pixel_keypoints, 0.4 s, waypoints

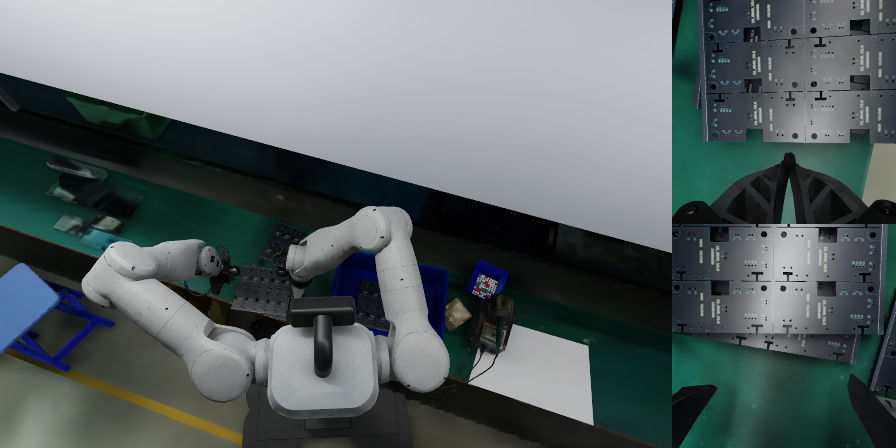R -134 222 1297, -16 46 87, 12 -87 48, 82. L -364 193 1305, 16 36 92, -13 93 -35, 5. Camera 1321, 1 -48 -88

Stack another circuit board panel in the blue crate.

R463579504457617503462576503 L382571504396586505397580502
